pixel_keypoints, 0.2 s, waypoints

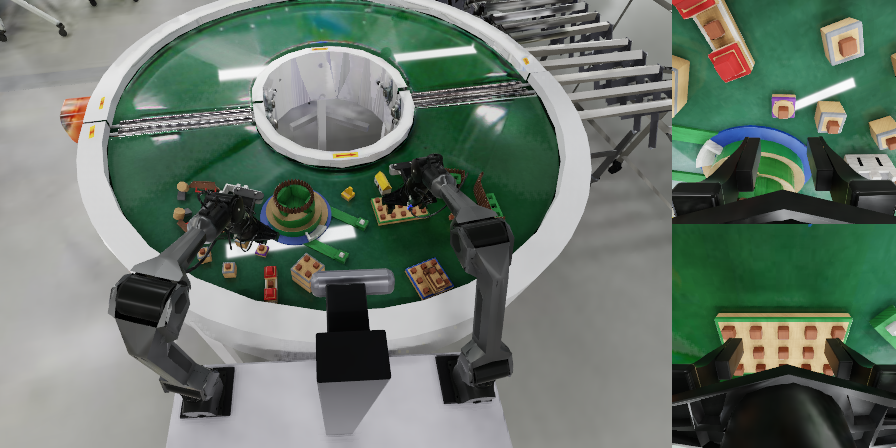R 204 -49 1086, -6 39 92, -98 16 -13, 84. L -214 35 966, 6 33 94, -96 -22 14, 41. Camera 920, 1 -57 -82

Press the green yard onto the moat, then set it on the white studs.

R579450511587475509550483508 L405497500407516501430525499
